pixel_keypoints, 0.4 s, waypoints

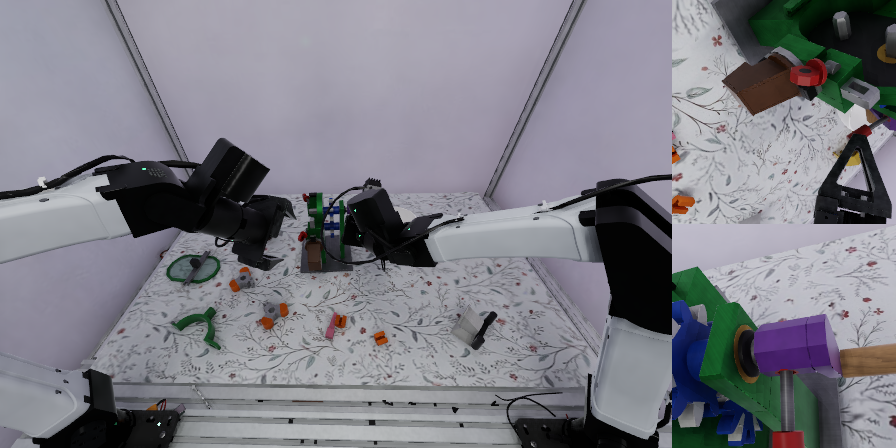R 46 5 636, -25 -18 95, 95 16 28, 12. L -103 27 502, 41 24 88, 28 -95 13, 82. Camera 598, -2 -74 -67

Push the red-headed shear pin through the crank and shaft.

R535515510513497509521499504 L404499500456486499441555501
